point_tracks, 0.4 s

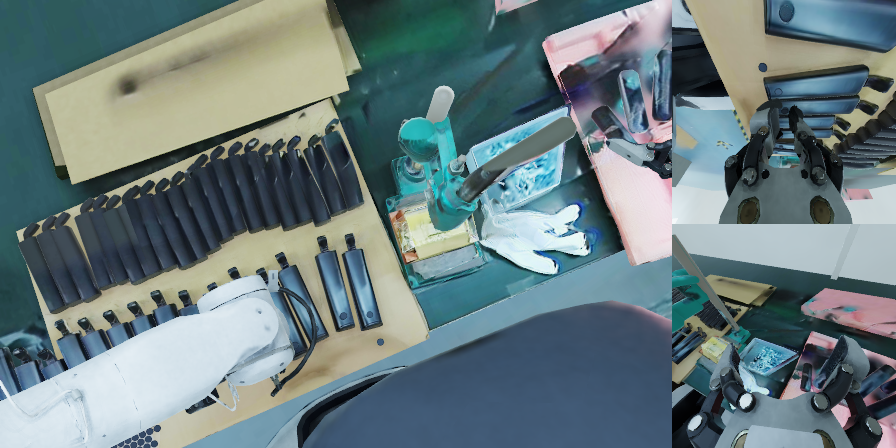R 369 -147 880, -69 -61 39, 71 -69 16, 120. L -94 167 1008, 0 22 98, -43 -88 20, 10. Camera 1056, 0 -22 -98
0: (727.5, 160.6, 0.833)
1: (601.8, 142.5, 0.869)
2: (674.9, 66.3, 0.892)
10: (259.9, 337.5, 0.891)
11: (264.1, 333.5, 1.011)
12: (272.7, 352.9, 1.005)

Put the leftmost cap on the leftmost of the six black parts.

10: (255.1, 342.1, 0.882)
11: (258.4, 333.1, 1.003)
12: (271.4, 361.4, 0.995)
